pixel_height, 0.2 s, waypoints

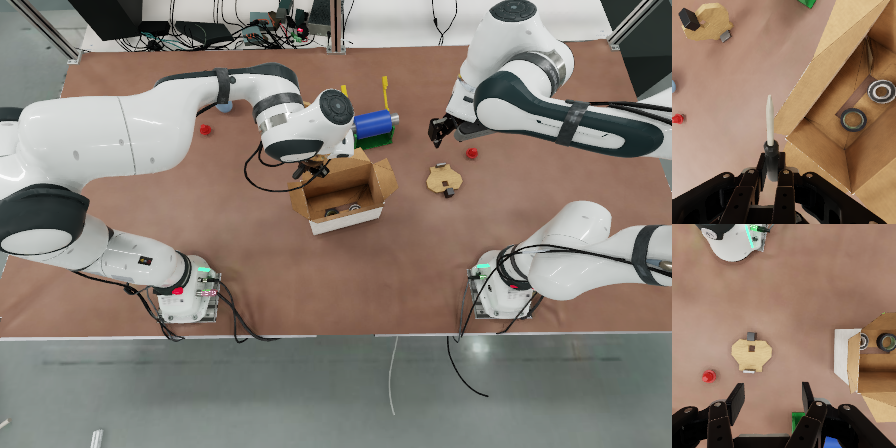R 295 726 463, 3 100 -8, -97 1 -26, 65. L -104 790 423, -28 95 17, 71 32 -62, 16. Camera 1051, -1 95 30, 100 1 0

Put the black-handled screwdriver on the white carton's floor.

R450140329503502497499 L323164284505508500484
